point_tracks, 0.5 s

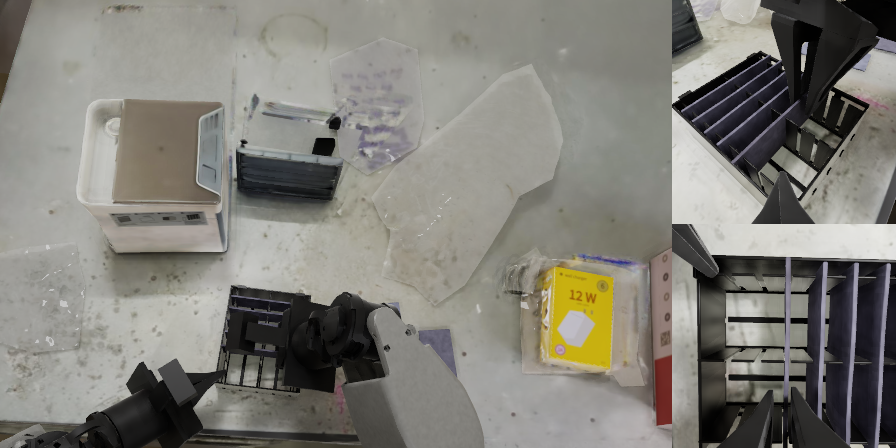R -68 172 785, -47 31 83, 8 -92 39, 11. L -149 191 751, 68 -28 68, 57 79 -25, 0. Camera 840, 13 -39 -91
0: (325.2, 341.3, 0.686)
1: (282.6, 366.6, 0.779)
2: (285.3, 342.9, 0.791)
10: (129.8, 424.9, 0.669)
11: (221.1, 383.2, 0.748)
12: (212.9, 369.7, 0.753)

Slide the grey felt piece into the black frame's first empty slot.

0: (327.2, 338.4, 0.667)
1: (283.1, 363.9, 0.761)
2: (285.8, 339.9, 0.773)
10: (126.7, 421.3, 0.659)
11: (219.0, 379.6, 0.739)
12: (210.6, 366.0, 0.744)
